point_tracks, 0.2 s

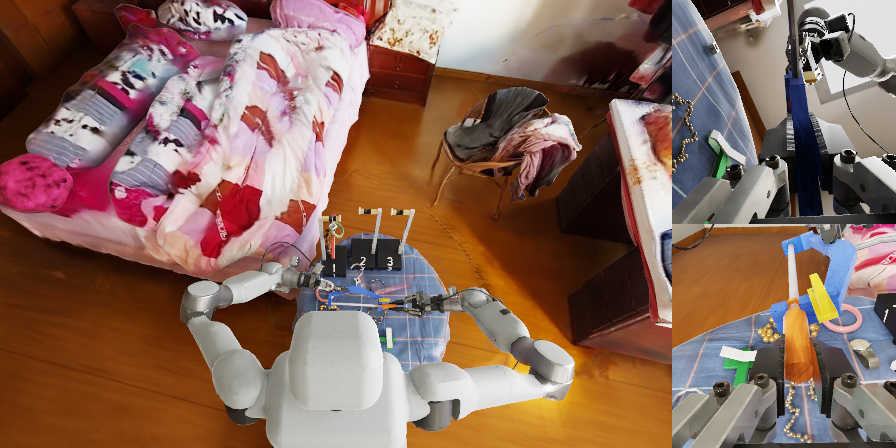R 205 307 1310, -95 13 29, 7 -82 57, 18. L 42 255 1333, 97 23 -11, -4 -28 -96, 10. Camera 1442, -1 -53 -84
0: (423.8, 304.6, 1.274)
1: (391.0, 311.5, 1.299)
2: (390.8, 301.7, 1.321)
10: (316.7, 283.5, 1.346)
11: (347.1, 290.8, 1.319)
12: (347.2, 291.6, 1.347)

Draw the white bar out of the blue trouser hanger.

0: (423.9, 303.4, 1.273)
1: (391.1, 308.2, 1.303)
2: (391.0, 303.1, 1.314)
10: (316.7, 283.5, 1.346)
11: (347.1, 290.9, 1.323)
12: (347.2, 291.4, 1.343)
